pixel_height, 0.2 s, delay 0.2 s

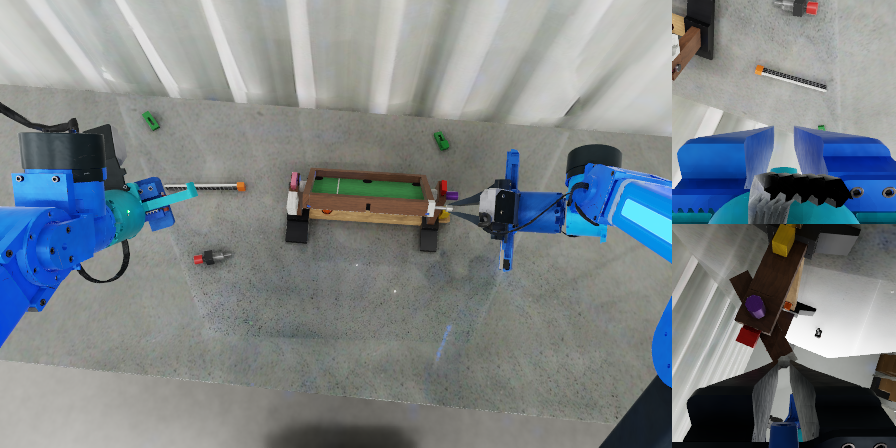R 185 599 273, -85 47 26, -8 37 -92, 10. L -241 517 241, 2 84 54, -96 16 -22, 16. Camera 750, 0 92 38, 100 0 0

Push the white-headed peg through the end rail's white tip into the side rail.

R456208152502501500490 L154205234500500500499
